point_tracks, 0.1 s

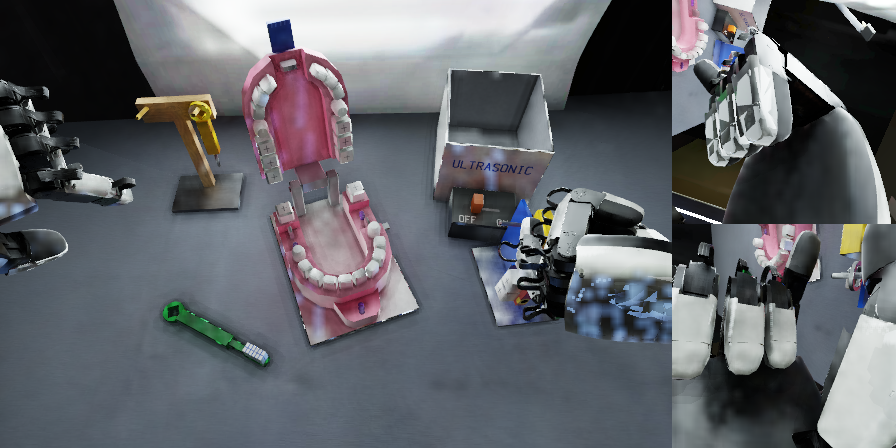R 217 3 407, -1 -7 100, 100 -9 0, 33, tips 39 101 69, 40 43 77, 25 72 4, 39 72 -9, 54 69 -26. L -219 -7 364, 44 54 72, 84 -53 -12, 54, tips 28 -109 72, 31 -32 74, 17 -69 6, 32 -69 -7, 46 -70 -20. Camera 485, -5 -59 -81
0: (654.4, 240.1, 0.288)
1: (532.3, 228.9, 0.407)
2: (586.9, 224.2, 0.407)
3: (0.039, 0.101, 0.069)
4: (0.040, 0.043, 0.077)
5: (0.025, 0.072, 0.004)
6: (0.039, 0.072, -0.009)
7: (0.054, 0.069, -0.026)
10: (-74.6, 116.0, 0.277)
11: (117.1, 193.1, 0.359)
12: (51.5, 238.1, 0.368)
13: (0.028, -0.109, 0.072)
14: (0.031, -0.032, 0.074)
15: (0.017, -0.069, 0.006)
16: (0.032, -0.069, -0.007)
17: (0.046, -0.070, -0.020)

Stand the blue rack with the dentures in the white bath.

0: (641.9, 239.9, 0.300)
1: (528.2, 229.3, 0.419)
2: (577.6, 224.8, 0.420)
3: (0.039, 0.101, 0.070)
10: (-74.7, 115.5, 0.277)
11: (119.1, 191.2, 0.359)
12: (49.3, 239.2, 0.368)
